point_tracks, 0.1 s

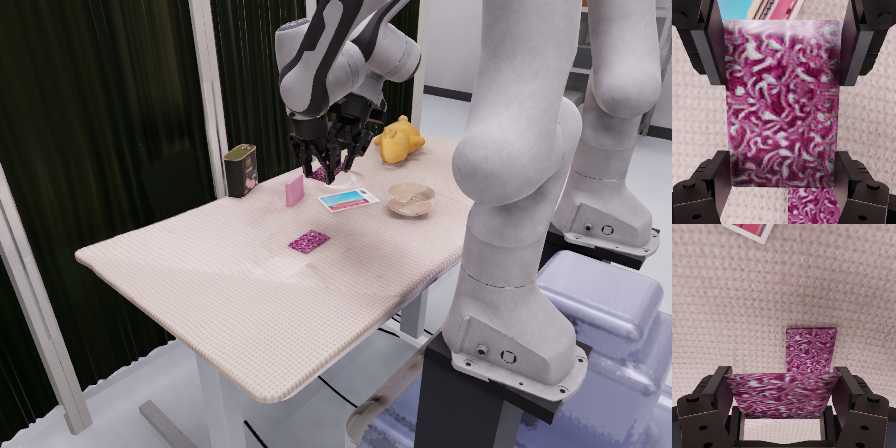R -1 -144 1160, -34 94 2, 79 29 -54, 53. L -39 -113 1121, 12 78 61, 79 30 -53, 53. Camera 572, 0 -88 -48
0: (352.8, 114.0, 1.158)
1: (323.4, 158.9, 1.179)
2: (347.9, 166.0, 1.140)
10: (310.6, 126.0, 1.047)
11: (331.2, 177.9, 1.101)
12: (306.4, 170.2, 1.140)

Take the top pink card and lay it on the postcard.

0: (352.9, 114.0, 1.158)
1: (325.4, 159.5, 1.176)
2: (345.8, 165.4, 1.144)
10: (310.5, 126.0, 1.047)
11: (329.5, 177.4, 1.104)
12: (307.8, 170.6, 1.138)
